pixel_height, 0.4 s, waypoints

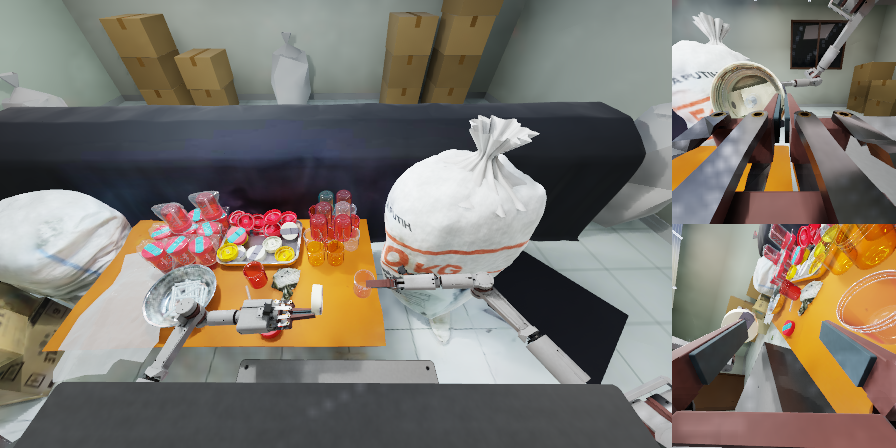R 101 655 353, -95 29 12, 31 85 41, 76. L -74 620 248, 99 -13 0, 0 -1 -100, 3. Base. Camera 842, 0 73 68, 100 0 0

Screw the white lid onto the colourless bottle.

R347285220455495533501 L321313226501500498497 B500500500
